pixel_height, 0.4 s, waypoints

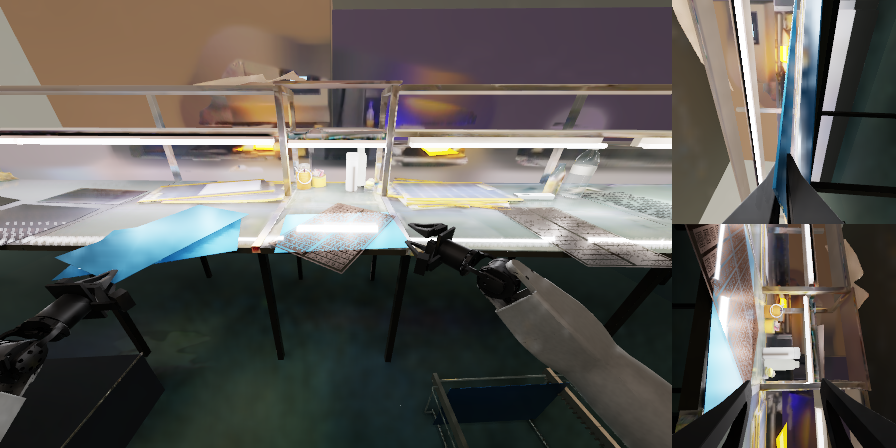R 202 284 505, -62 -3 78, 2 -100 -3, 54. L -553 351 422, -7 -4 100, 0 100 4, 3. Base. Camera 382, 0 45 89, 100 0 0

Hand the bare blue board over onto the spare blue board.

R411234098500500500501 L112273035503501501497 B500500500
